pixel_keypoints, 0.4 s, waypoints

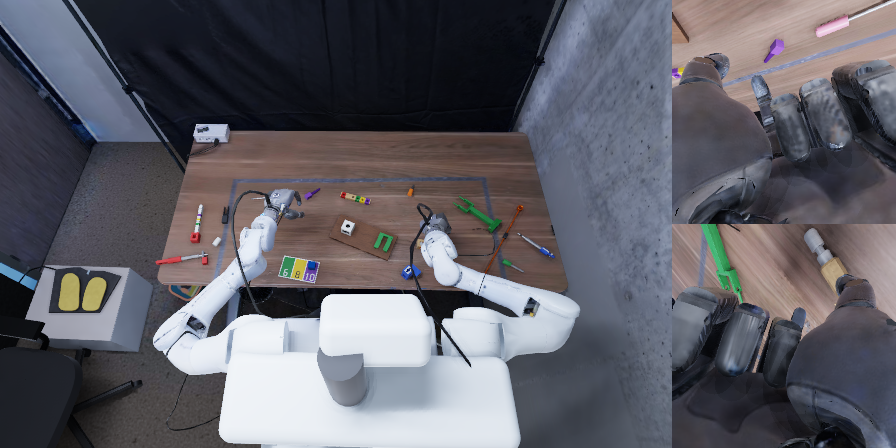R 354 54 1382, 45 45 77, -17 89 -42, 42, tips -54 -140 240, -52 -193 241, -25 -147 137, -3 -149 133, 15 -155 126. L -127 -54 1370, 25 32 91, -31 -87 39, 27, tips -71 149 226, -71 183 227, -35 153 129, -16 156 127, 5 164 120. Camera 1321, -2 -48 -88

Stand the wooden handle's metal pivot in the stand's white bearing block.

R586504510597516505597535509i500500500 L452458500463467502466488498t500501500i500500500
